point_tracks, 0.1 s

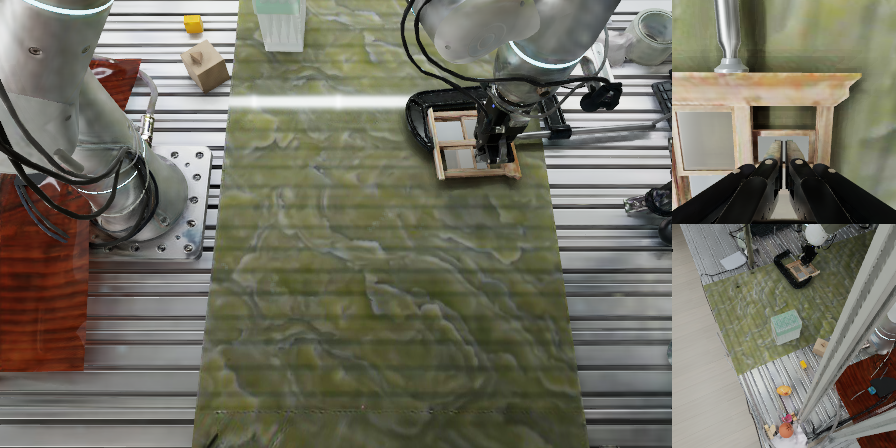R 265 -124 897, 1 35 94, 9 93 -35, 0. Camera 818, 0 -35 -94
0: (500.5, 120.4, 0.784)
1: (479.7, 151.5, 0.900)
2: (481.8, 161.2, 0.893)

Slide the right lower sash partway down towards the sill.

0: (500.3, 118.2, 0.776)
1: (478.9, 150.1, 0.892)
2: (481.1, 159.9, 0.885)
